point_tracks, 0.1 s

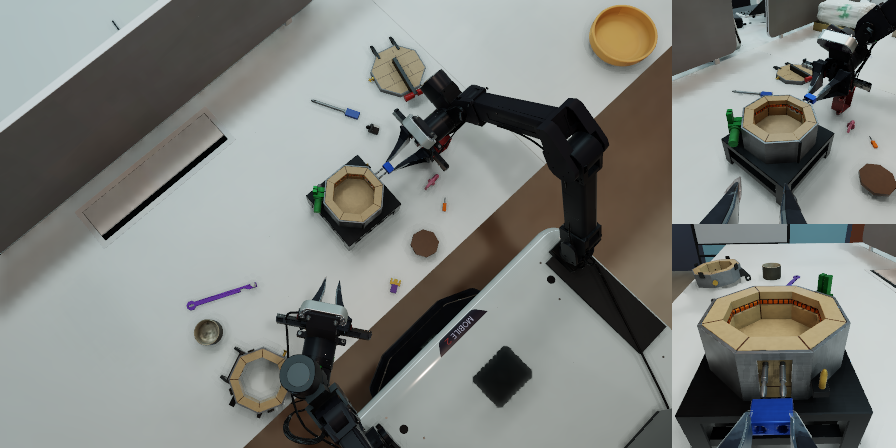R 127 -134 1154, -76 65 8, -63 -76 18, 23. L -8 116 971, 18 -90 40, 98 18 -4, 24. Camera 1200, -2 -22 -98
0: (436.5, 126.4, 1.144)
1: (400.6, 170.1, 1.150)
2: (387.8, 155.6, 1.157)
10: (318.8, 351.9, 0.923)
11: (343.2, 289.3, 0.970)
12: (319.6, 284.9, 0.972)

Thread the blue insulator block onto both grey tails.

0: (434.5, 128.0, 1.143)
1: (397.1, 170.0, 1.150)
2: (387.3, 158.9, 1.156)
10: (318.7, 351.9, 0.922)
11: (343.2, 289.3, 0.970)
12: (319.6, 284.9, 0.972)
